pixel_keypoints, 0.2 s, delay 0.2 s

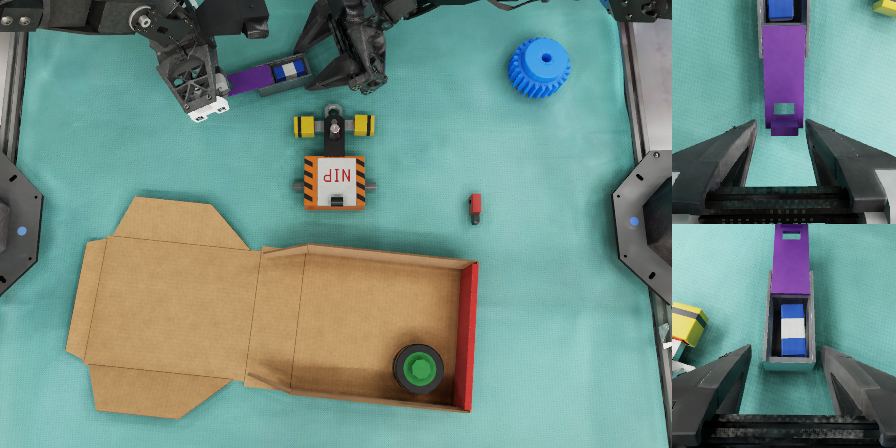R -41 -218 831, -78 38 49, -31 -93 21, 51. L -159 -192 799, 24 13 96, 31 93 -20, 35. Camera 786, 2 -22 -98

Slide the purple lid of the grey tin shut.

R539195499473280504467251494 L338231501384298505380278496
